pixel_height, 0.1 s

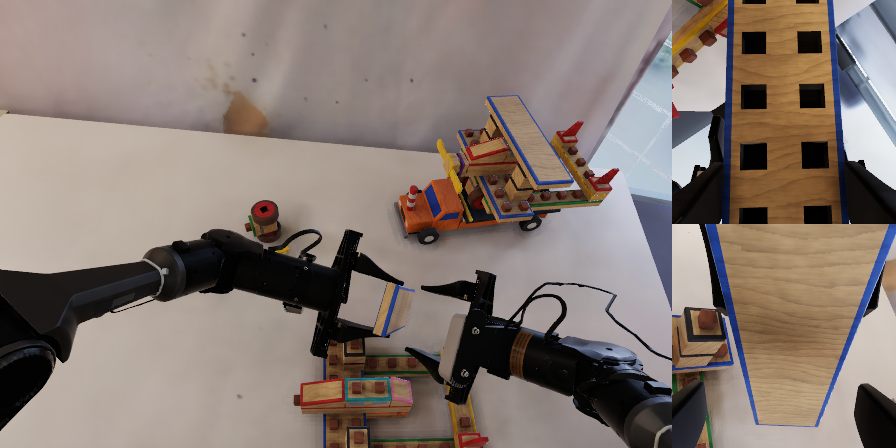R 120 564 267, -68 50 53, 27 -50 82, 78. L 65 537 275, 93 36 -9, 28 -52 80, 63. Camera 733, 0 79 61, 100 0 0

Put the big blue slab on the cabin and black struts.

R416315165501500500501 L385306197500500500459
